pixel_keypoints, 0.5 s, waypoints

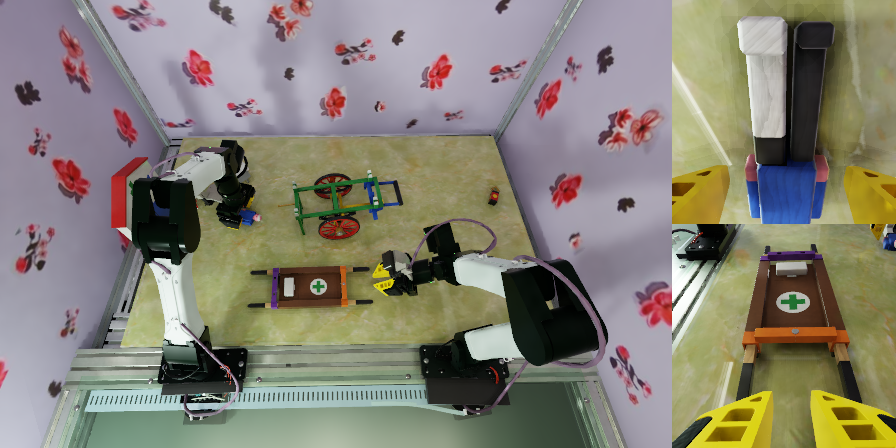R 106 141 821, -90 25 35, -4 -86 50, 22. L -278 -30 975, 1 50 86, 26 -83 48, 66. Camera 847, 0 -50 -86

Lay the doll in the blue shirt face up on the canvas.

R589570500543598498541570502 L397451504414468506401506502
